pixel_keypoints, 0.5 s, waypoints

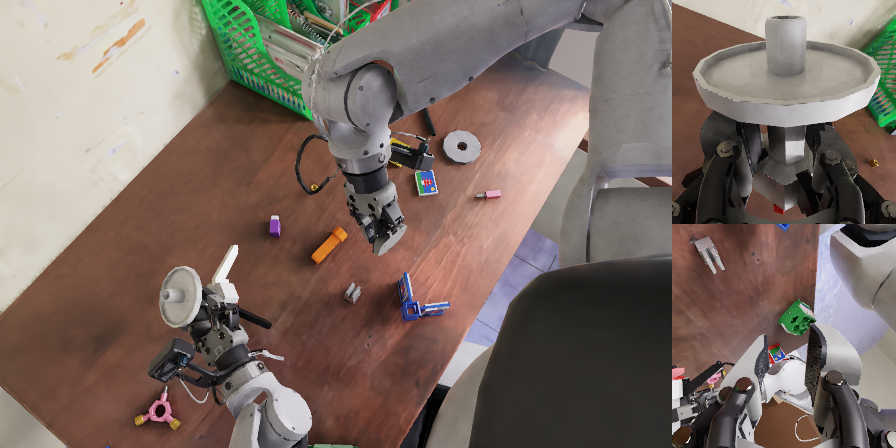R 69 27 685, 22 76 61, 66 35 -67, 27. L -236 128 763, -58 -73 37, 66 -68 -31, 28. Camera 903, 0 -36 -93

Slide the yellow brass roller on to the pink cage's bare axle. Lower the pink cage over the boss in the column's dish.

R531431500535519498555534502 L406659544360586532353599508
